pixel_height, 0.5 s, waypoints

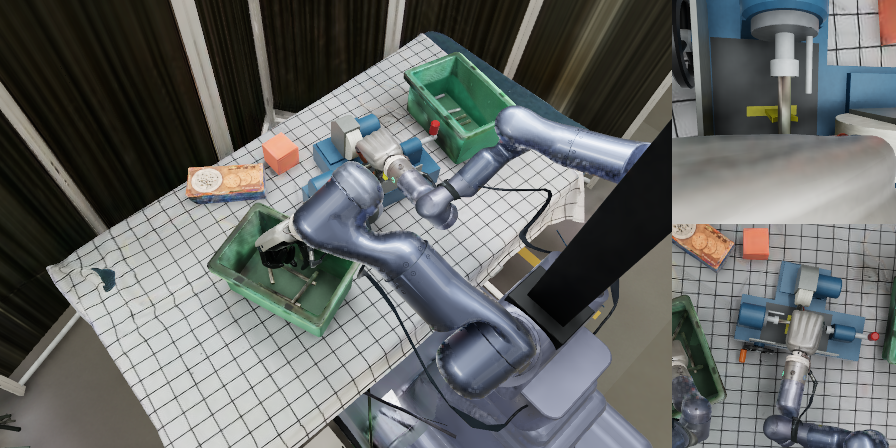R 88 969 771, -27 96 12, -48 -24 85, 29, tips -13 94 119, -28 118 143, -27 72 89, -41 85 76, -54 84 63. L -74 933 473, 38 88 -27, -73 47 50, 21, tips 0 100 111, 18 121 135, 22 85 85, 38 88 75, 62 88 84. Camera 1081, 0 85 53, 100 0 0

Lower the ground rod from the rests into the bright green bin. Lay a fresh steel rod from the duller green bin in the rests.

R370167112500500500497t500499501l500500500 L299272121501499500497m500500500l500500500
